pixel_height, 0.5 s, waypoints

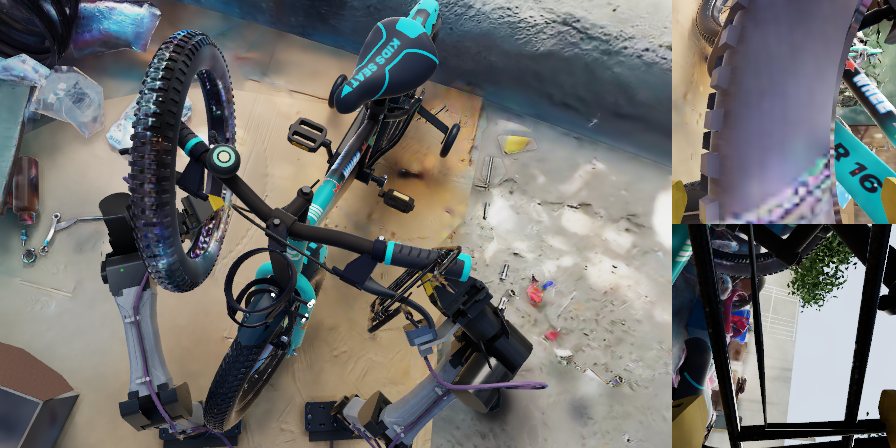R 215 652 128, -73 -9 68, -14 -95 -27, 80. L -131 930 285, 85 18 49, 21 -98 1, 92. Camera 1309, 12 95 27, 99 -13 0

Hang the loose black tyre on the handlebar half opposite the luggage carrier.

R445293633509525507500 L208208379500500500501
